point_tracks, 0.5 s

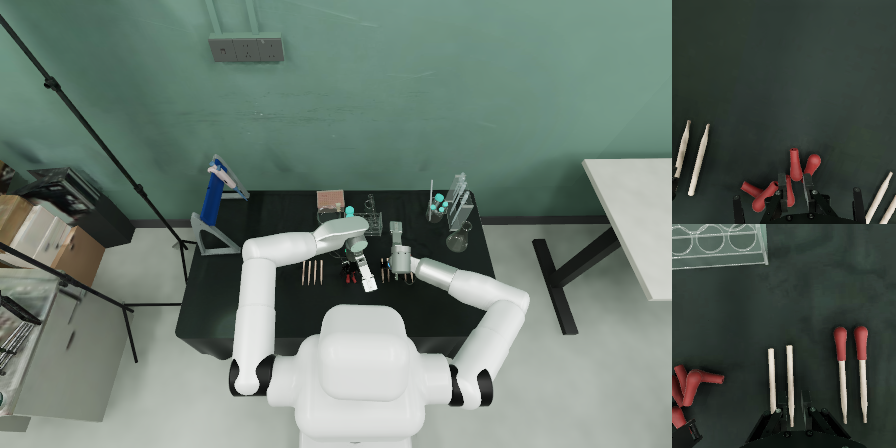R 206 162 1350, 2 20 98, 100 2 -2, 16. L 69 184 1333, 4 57 82, -92 34 -19, 18. Camera 1283, -1 -53 -85
0: (394.8, 263.9, 1.232)
1: (385.4, 266.5, 1.350)
2: (394.8, 266.7, 1.349)
10: (354.5, 257.3, 1.235)
11: (349.8, 275.0, 1.330)
12: (359.0, 271.3, 1.337)

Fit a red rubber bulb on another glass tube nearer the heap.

0: (393.1, 265.1, 1.267)
1: (384.1, 267.8, 1.385)
2: (393.5, 268.0, 1.384)
10: (354.5, 261.6, 1.258)
11: (349.8, 278.7, 1.353)
12: (358.7, 275.0, 1.360)
